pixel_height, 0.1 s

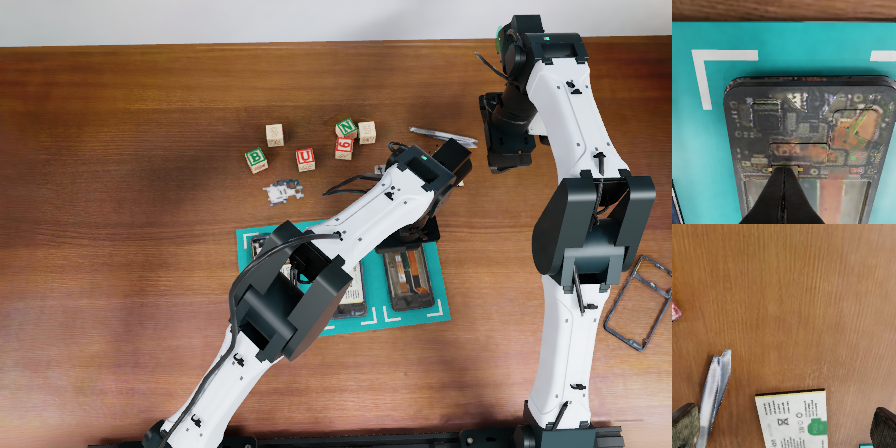R 279 826 450, 0 100 0, 4 0 -100, 82. L 115 881 296, -2 100 -3, 99 2 15, 0. Camera 907, 1 94 35, 100 -1 0

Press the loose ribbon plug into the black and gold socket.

R494147081500500500499 L392252007495500505500
